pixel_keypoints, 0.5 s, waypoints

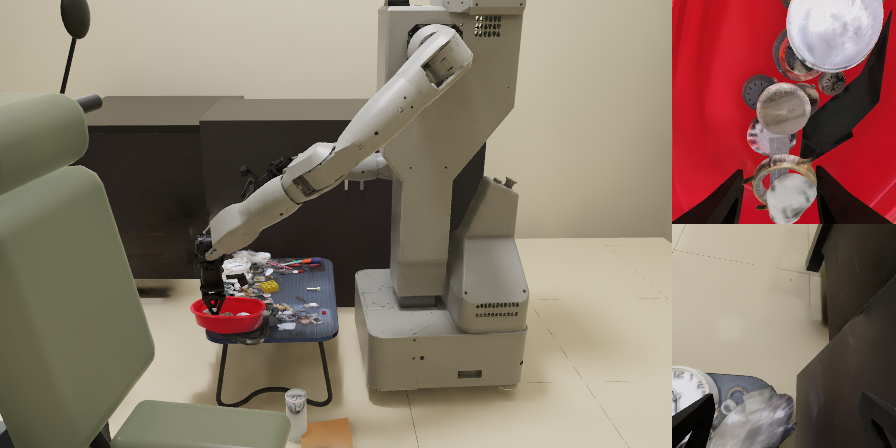R -338 -82 2264, -78 57 27, -7 -50 86, 89. L -365 256 1854, 0 94 35, 25 34 -91, 44. Base. Head 0 75. Camera 943, 0 -94 -34

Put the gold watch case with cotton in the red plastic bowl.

R433438500408476502409457498 L377578502381641499379623505 B500500500
